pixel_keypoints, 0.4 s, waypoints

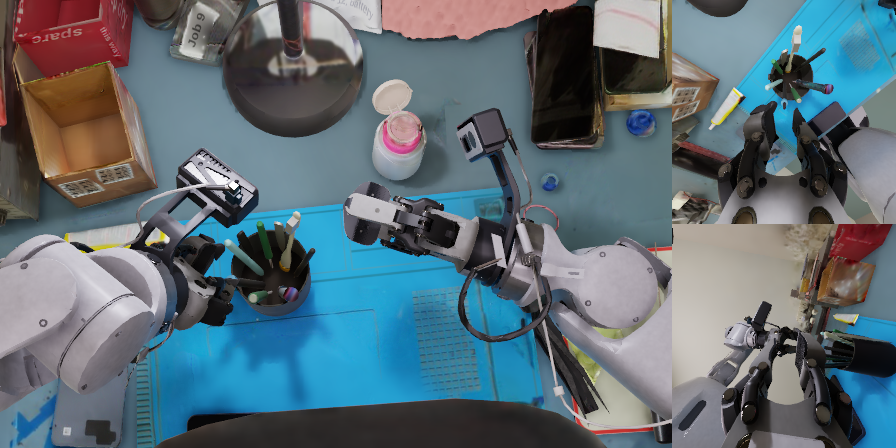R 17 -17 827, -95 -32 -5, -7 5 100, 27. L -116 53 863, 30 -4 95, 79 57 -22, 19. Camera 1022, 0 -23 -97

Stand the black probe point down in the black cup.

R639535501522472498516477504 L326604509401602507368563508
